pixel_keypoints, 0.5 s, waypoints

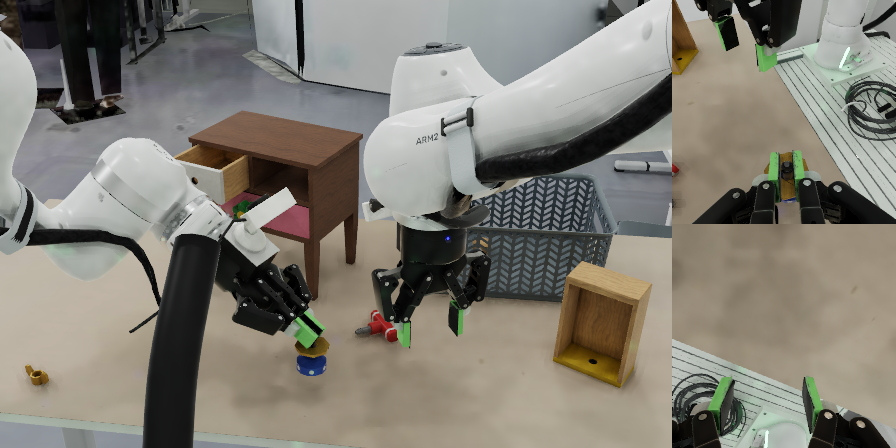R 115 131 930, 3 89 46, 94 -18 28, 58. L -31 138 967, 74 66 -14, -47 35 -81, 11. Camera 671, 0 -89 -46

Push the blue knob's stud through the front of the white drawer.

R516519527551662503577600528 L352408522396522527400523522
